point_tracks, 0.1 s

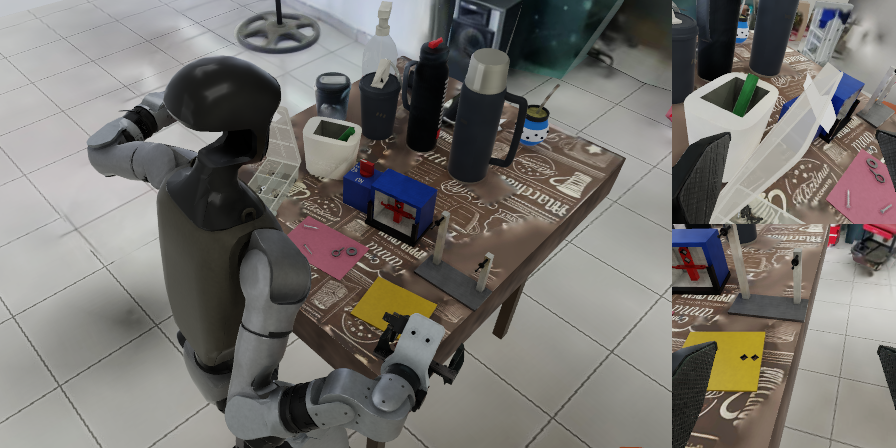R 140 161 838, 49 -40 77, 85 42 -33, 82. L -149 -222 1165, 99 11 12, 5 50 -87, 79. Camera 864, 0 -70 -71
0: (397.8, 384.2, 0.746)
1: (400.4, 317.4, 0.855)
2: (463.4, 350.7, 0.822)
10: (203.2, 106.8, 1.150)
11: (261.5, 123.5, 1.122)
12: (264.5, 107.2, 1.207)

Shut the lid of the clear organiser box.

0: (397.8, 384.1, 0.746)
1: (400.3, 317.3, 0.855)
2: (463.4, 350.6, 0.822)
10: (199.7, 109.6, 1.141)
11: (257.3, 129.3, 1.113)
12: (261.9, 110.7, 1.197)
